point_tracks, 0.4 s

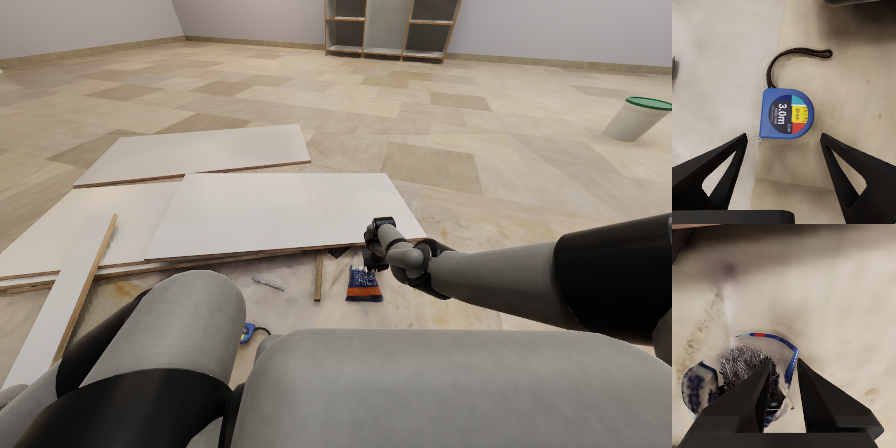R 144 174 827, -2 67 74, 100 -3 6, 31. L -319 324 664, 48 65 59, -13 71 -69, 90. Base. Camera 738, 2 -69 -72
0: (379.1, 251.4, 0.738)
1: (367.1, 269.7, 0.825)
2: (380.3, 269.2, 0.828)
10: (198.8, 313.4, 0.593)
11: (223.2, 349.4, 0.626)
12: (239.9, 311.8, 0.701)
base: (0.000, 0.000, 0.000)

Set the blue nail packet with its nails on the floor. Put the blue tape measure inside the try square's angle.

10: (208.6, 316.7, 0.594)
11: (233.6, 351.8, 0.627)
12: (248.2, 314.0, 0.702)
base: (0.000, 0.000, 0.001)
